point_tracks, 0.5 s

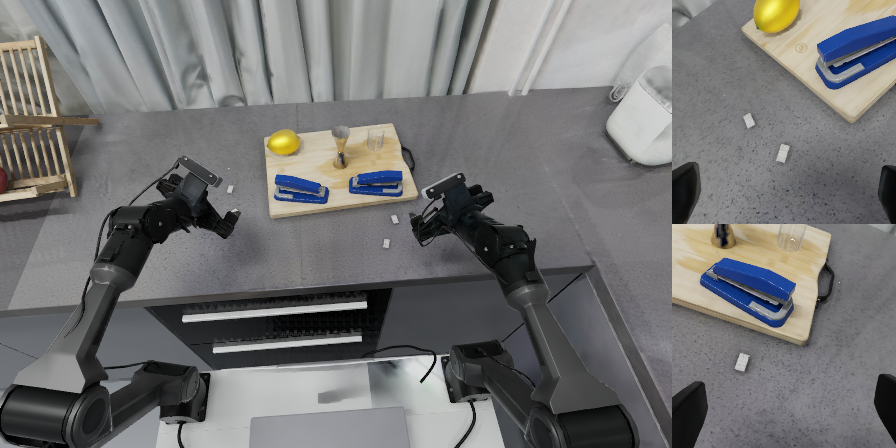R 205 -38 787, -21 -30 93, 88 -46 5, 100. L -248 -46 781, 19 -21 96, 82 57 -4, 100. Camera 781, -1 -56 -83
0: (466.4, 223.0, 0.675)
1: (410.1, 218.9, 0.784)
2: (460.9, 192.0, 0.790)
10: (180.1, 212.0, 0.666)
11: (238.1, 218.1, 0.779)
12: (190.7, 184.7, 0.783)

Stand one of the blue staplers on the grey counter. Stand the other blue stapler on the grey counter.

0: (454.6, 184.7, 0.695)
1: (401.8, 201.7, 0.802)
2: (443.3, 167.1, 0.819)
10: (207.1, 175.8, 0.699)
11: (260.0, 201.4, 0.801)
12: (225.0, 162.4, 0.825)
